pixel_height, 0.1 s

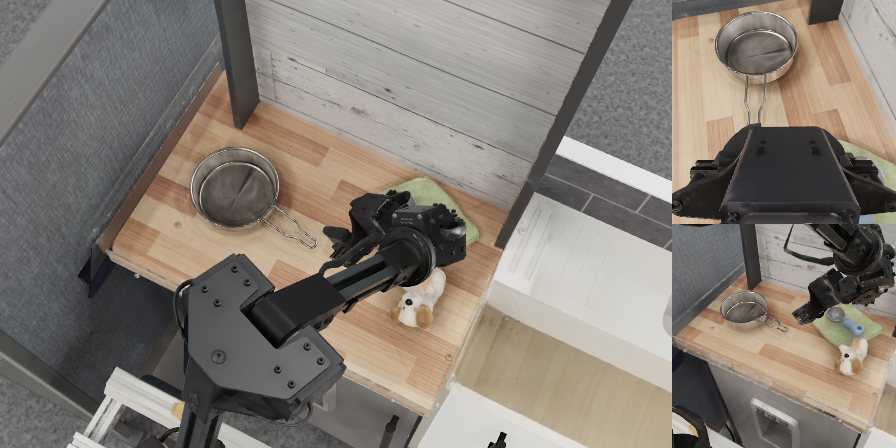R 13 805 339, -52 74 43, 64 1 77, 37. Camera 874, 0 92 39, 100 0 0

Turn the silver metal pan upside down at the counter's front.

R336231066507500510501
